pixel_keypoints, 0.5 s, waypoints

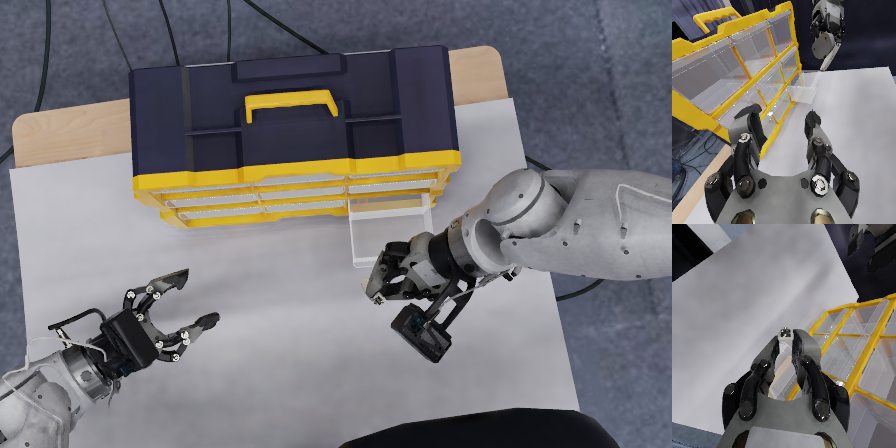R 53 82 1083, -68 37 63, -69 -63 -37, 16. L -177 92 1070, 81 -55 19, 54 83 14, 55. Camera 1275, 0 -16 -99

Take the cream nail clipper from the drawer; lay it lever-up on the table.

R611557514534610492527593499 L338680522431647513411584511
